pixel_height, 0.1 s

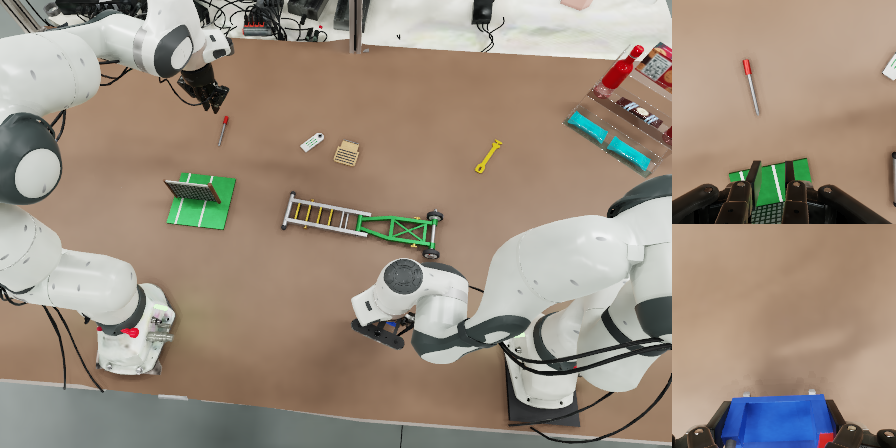R 132 1105 212, 1 100 -1, -91 1 42, 77. L -326 932 735, 0 100 -1, 95 0 -33, 23. Camera 1162, 1 92 39, 100 -1 0

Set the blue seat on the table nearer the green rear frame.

R386315058501498501461 L211107230500500500499
